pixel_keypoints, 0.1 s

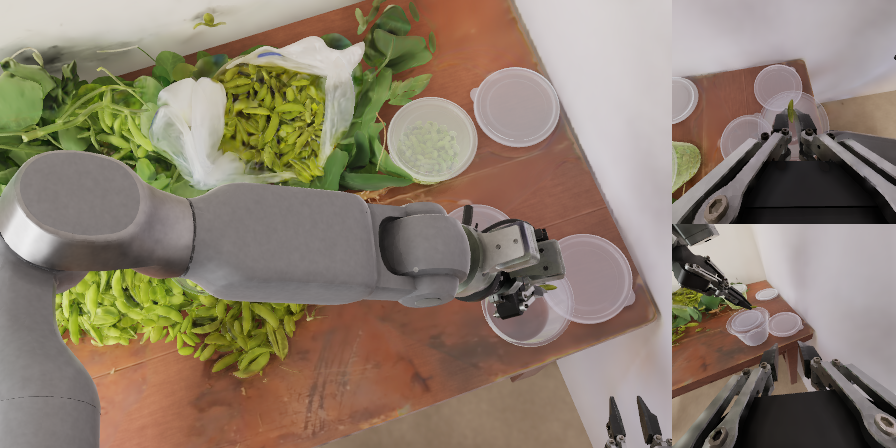R 343 213 1156, -2 -69 73, 100 -2 1, 30. L 253 78 1209, 58 15 80, 16 94 -29, 10. Camera 1284, 0 -29 -96

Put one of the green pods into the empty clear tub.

R814883500769770500807768500 L664581502709612502705582501
